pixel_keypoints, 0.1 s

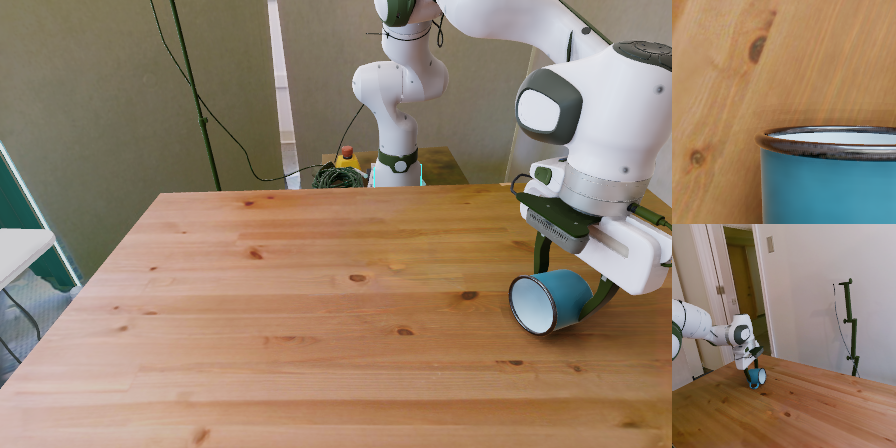R 338 107 588, 5 83 55, -32 -51 80, 81. Camera 480, -5 -83 -56

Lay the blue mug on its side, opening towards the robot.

R744500501747629508698571494
